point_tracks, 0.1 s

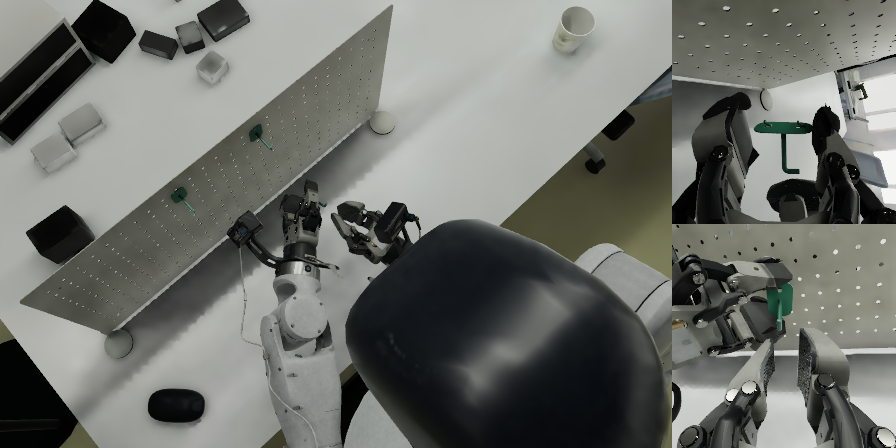R 4 -20 1145, -82 -57 8, 54 -70 46, 18. L -57 -55 1140, 4 -88 47, 45 -40 -80, 45. Camera 1248, 0 -29 -96
0: (393.0, 250.7, 1.135)
1: (332.8, 220.1, 1.136)
2: (343.9, 205.7, 1.154)
10: (300.2, 253.8, 1.084)
11: (311.9, 185.5, 1.114)
12: (297.2, 201.5, 1.166)

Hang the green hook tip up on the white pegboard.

0: (389.7, 249.6, 1.135)
1: (329.6, 218.9, 1.135)
2: (340.8, 204.4, 1.153)
10: (300.8, 253.9, 1.083)
11: (310.0, 188.1, 1.121)
12: (299.9, 199.1, 1.157)
